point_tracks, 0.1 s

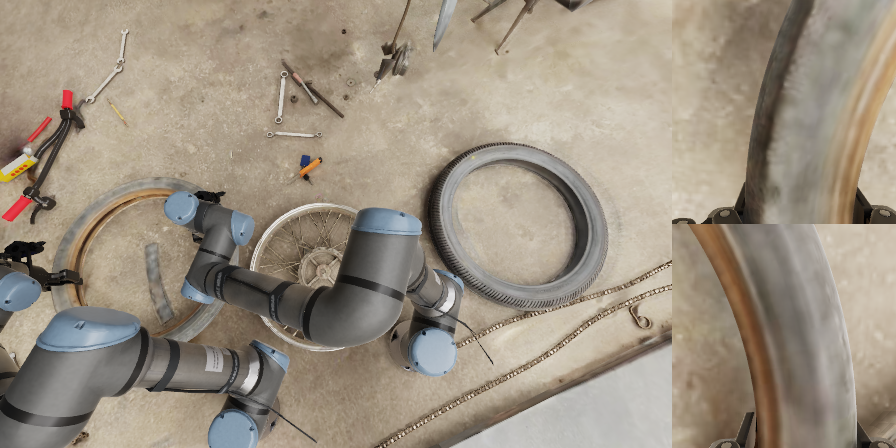R -352 45 1003, 0 27 96, 95 -29 8, 61. L -823 188 960, 1 30 95, 96 -28 8, 65. Camera 1051, 0 -29 -96
0: (212.6, 228.3, 0.888)
1: (214.5, 241.7, 1.000)
2: (239.1, 234.3, 1.006)
10: (32.5, 279.6, 0.845)
11: (83.2, 280.7, 0.963)
12: (55.0, 289.0, 0.956)

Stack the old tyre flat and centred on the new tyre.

0: (212.6, 227.0, 0.877)
1: (220.6, 238.6, 0.991)
2: (233.1, 234.9, 0.995)
10: (29.7, 278.3, 0.833)
11: (74.6, 281.4, 0.950)
12: (59.3, 285.9, 0.946)
